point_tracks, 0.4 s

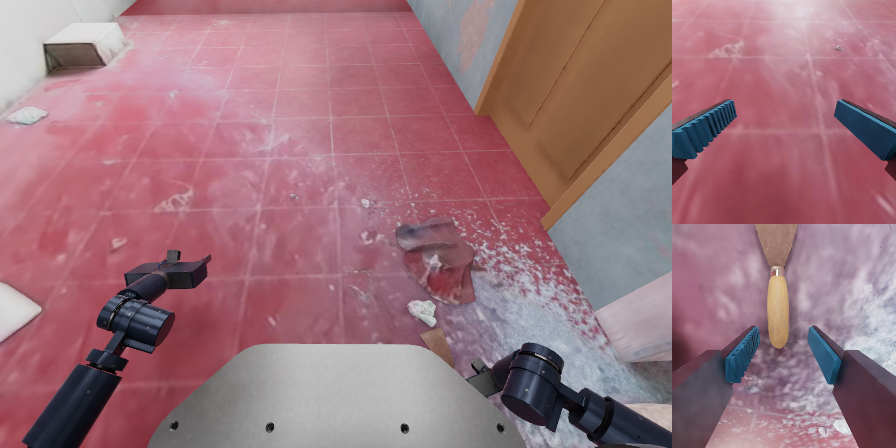R 356 422 742, 1 62 79, 95 -25 19, 47. L -418 102 840, -2 -21 98, 100 -3 1, 92. Base. Camera 918, 0 -61 -79
0: (495.5, 380.3, 0.648)
1: (464.2, 394.2, 0.736)
2: (486.6, 384.9, 0.749)
10: (168.5, 275.0, 0.723)
11: (210.6, 258.5, 0.841)
12: (171.8, 259.7, 0.840)
base: (0.000, 0.000, 0.000)

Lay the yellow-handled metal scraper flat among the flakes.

0: (485.2, 381.6, 0.670)
1: (456.1, 395.1, 0.758)
2: (477.5, 386.5, 0.770)
